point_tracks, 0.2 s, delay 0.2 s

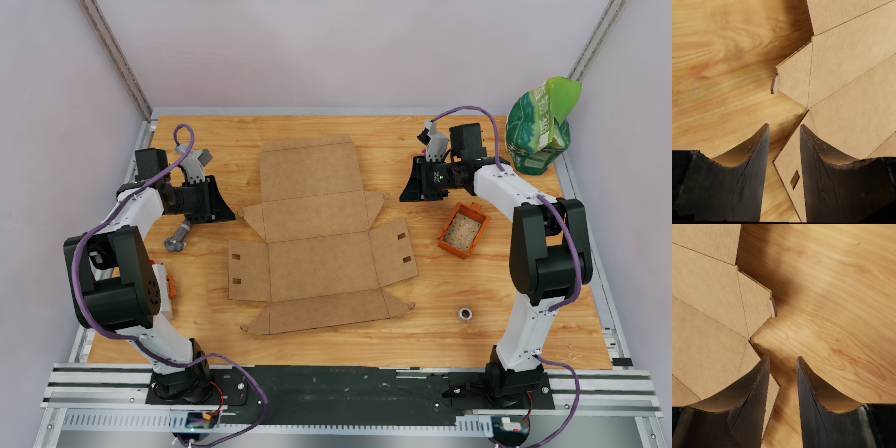R 168 -65 1045, -62 1 79, 78 -9 62, 24. L -249 -20 1020, 57 -6 82, 82 -6 -57, 23. Camera 956, -1 -50 -87
0: (449.1, 193.1, 0.951)
1: (400.9, 197.0, 1.031)
2: (413.6, 196.0, 1.058)
10: (183.0, 217.8, 0.921)
11: (233.8, 214.6, 1.008)
12: (221.1, 216.0, 1.032)

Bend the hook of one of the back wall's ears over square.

0: (443.8, 188.2, 0.964)
1: (394.6, 191.6, 1.038)
2: (406.1, 191.0, 1.067)
10: (183.1, 214.3, 0.934)
11: (234.3, 210.5, 1.017)
12: (222.5, 212.6, 1.042)
